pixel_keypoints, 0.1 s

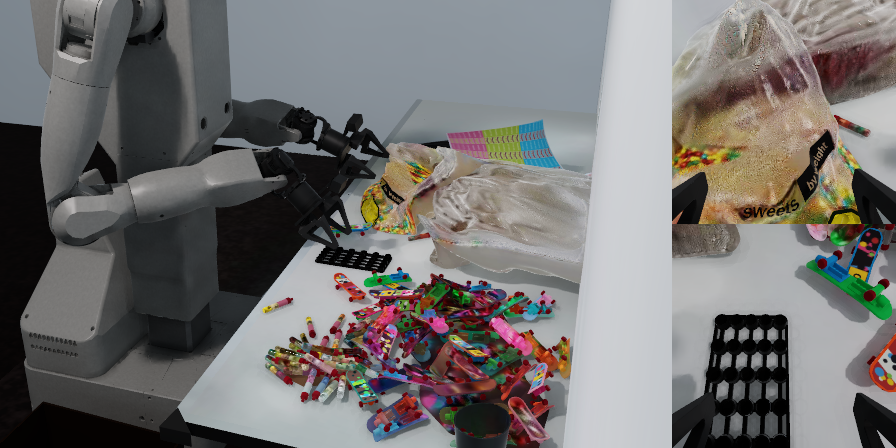R 9 28 1954, 69 73 3, -35 37 -86, 86. L 103 -146 2157, 88 45 -12, -41 62 -66, 89. Camera 903, 0 -91 -41

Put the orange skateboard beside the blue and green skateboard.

R467466491513513487491543486
